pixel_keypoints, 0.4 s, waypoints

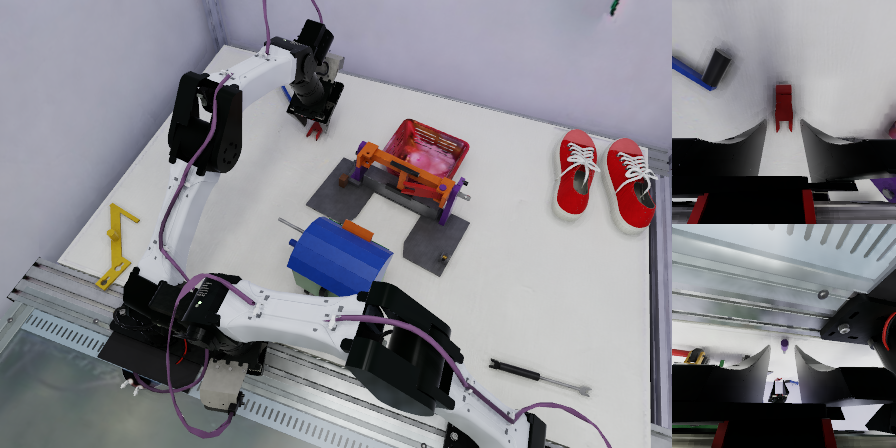R -146 181 798, 1 41 91, -99 -12 7, 39. L -47 -236 1059, 21 15 97, 90 35 -25, 53. Camera 800, 1 -53 -85

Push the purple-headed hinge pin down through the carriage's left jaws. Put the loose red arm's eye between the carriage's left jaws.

R406626516433654514404647513 L467320507495357507469345505
